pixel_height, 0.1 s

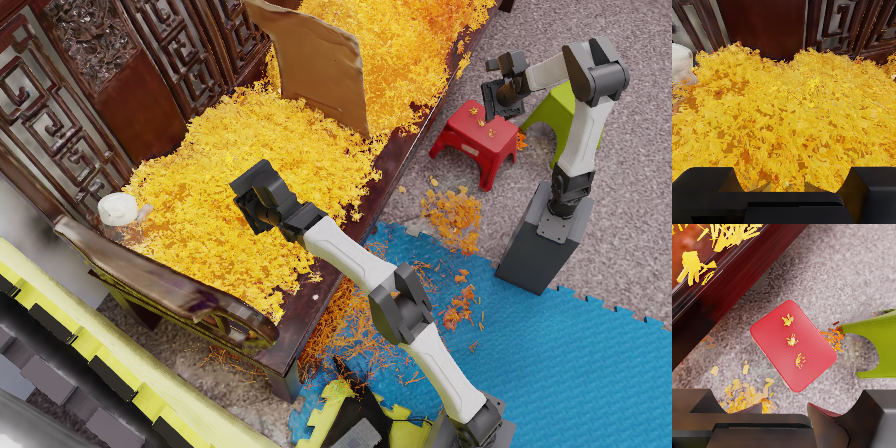R 459 1287 1097, -10 87 48, 98 0 20, 55. L -181 1137 687, -58 57 59, 71 -1 70, 40. Camera 1592, 0 86 50, 100 0 0

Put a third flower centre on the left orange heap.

R497120304500500500499 L266213481499498499499
